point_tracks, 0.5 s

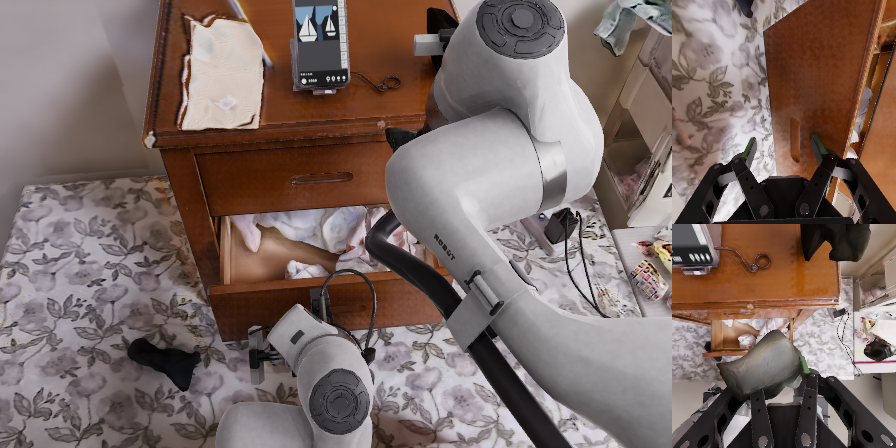R 132 -79 814, -4 22 97, 99 -8 6, 53. L -26 173 1028, -9 -7 99, -8 -99 -8, 90. Camera 1123, 0 -60 -80
0: (457.3, 129.2, 0.698)
1: (408.9, 165.5, 0.812)
2: (464.2, 161.1, 0.817)
10: (325.6, 348.3, 0.909)
11: (317.7, 296.1, 1.024)
12: (323.1, 361.1, 1.032)

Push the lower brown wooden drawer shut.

0: (457.4, 129.5, 0.698)
1: (424.4, 164.6, 0.814)
2: (449.2, 162.6, 0.816)
10: (322.4, 307.3, 0.950)
11: (316.2, 253.6, 1.057)
12: (320.8, 315.4, 1.079)
